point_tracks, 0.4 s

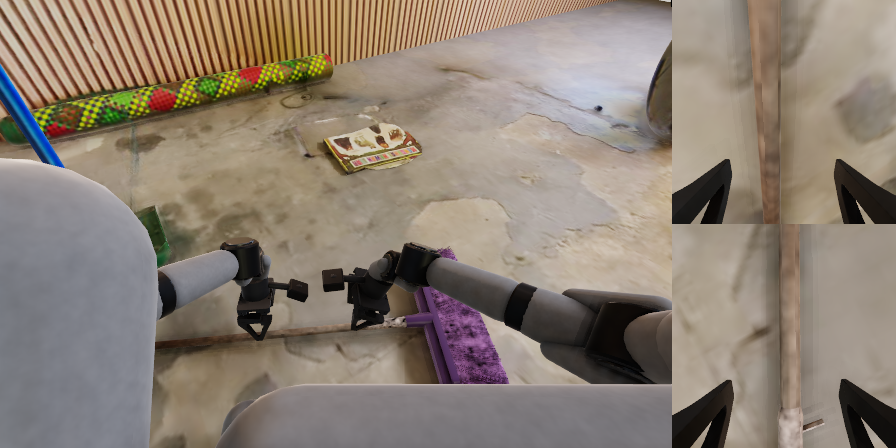R 40 198 736, -39 72 57, -8 -64 76, 67. L -167 225 740, 1 89 46, 8 46 -88, 66. Base. Camera 759, 0 -70 -72
0: (378.9, 279.2, 0.668)
1: (356.3, 330.5, 0.703)
2: (351.6, 297.3, 0.769)
10: (254.4, 281.3, 0.684)
11: (258.6, 339.5, 0.702)
12: (263.1, 311.4, 0.778)
base: (0.000, 0.000, 0.000)

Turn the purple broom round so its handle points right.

0: (379.1, 283.9, 0.686)
1: (358.0, 331.0, 0.728)
2: (353.6, 303.3, 0.784)
10: (256.8, 285.1, 0.696)
11: (260.2, 340.2, 0.718)
12: (264.0, 316.5, 0.783)
